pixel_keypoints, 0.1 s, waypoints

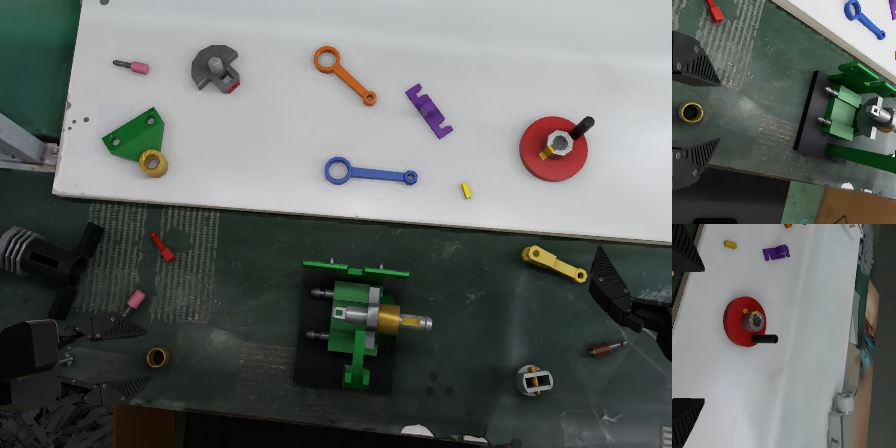R 358 13 788, -16 -66 73, 98 -19 4, 108. L -241 160 805, 59 5 81, 19 96 -20, 48. Camera 893, 0 -19 -98

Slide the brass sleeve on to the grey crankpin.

L199726506291748513282660513
